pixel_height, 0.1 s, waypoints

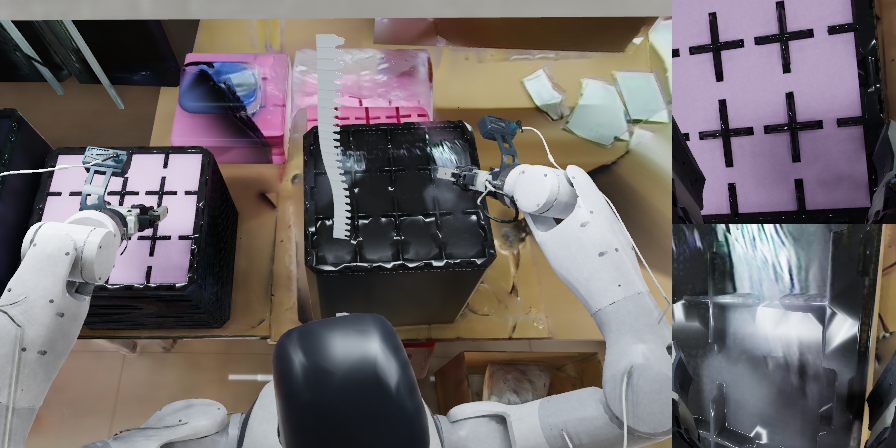R 248 878 508, -38 73 57, 91 42 7, 114. L -381 806 408, -3 74 67, 99 11 -7, 109. Camera 1216, -1 91 42, 100 1 0

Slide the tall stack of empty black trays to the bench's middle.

R451178341500498502494 L136206409499500501498
